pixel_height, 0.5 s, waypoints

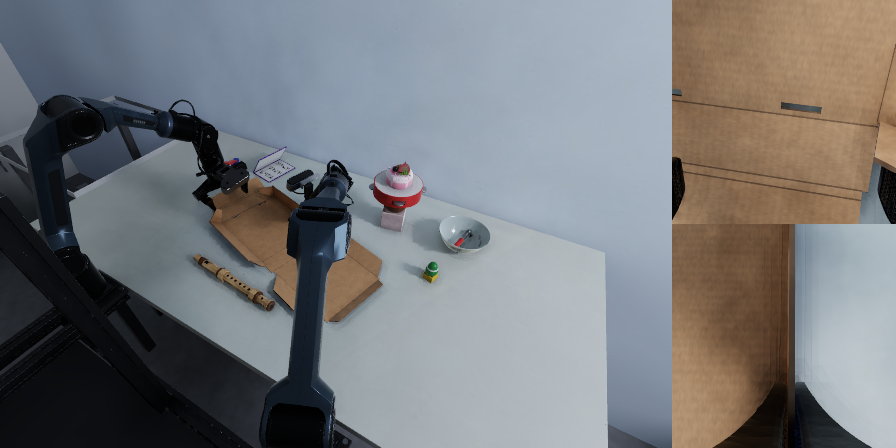R -86 635 734, -39 82 42, 73 0 69, 2. L -307 601 771, 10 99 11, -68 15 -72, 99. Camera 657, 0 67 74, 100 0 0

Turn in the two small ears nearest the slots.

R306216022500500500498 L231200052497500502501
